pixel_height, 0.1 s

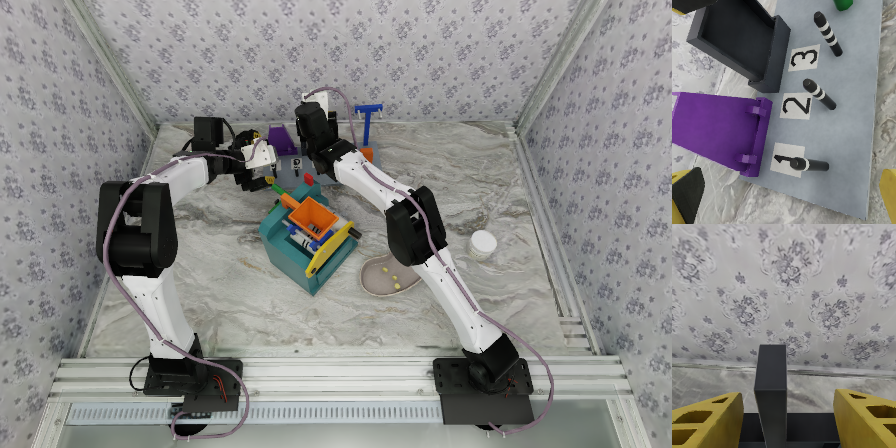R -58 697 738, -7 32 94, 100 -2 8, 45. L -192 743 626, 56 62 55, 25 51 -83, 90. Camera 855, -1 86 50, 100 1 0

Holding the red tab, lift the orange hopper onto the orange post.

R315109185507499504499 L259163125496501499501
